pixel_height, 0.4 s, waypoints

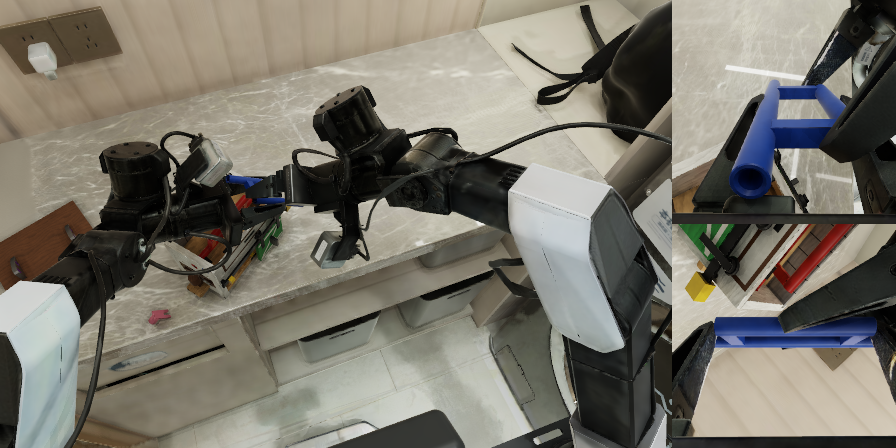R -75 508 354, -74 63 26, -67 -64 -37, 97. L -94 514 361, 83 30 46, 49 -2 -87, 48. Camera 675, 0 85 52, 100 0 0

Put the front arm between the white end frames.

R281195167500501500459 L270194161500500500456
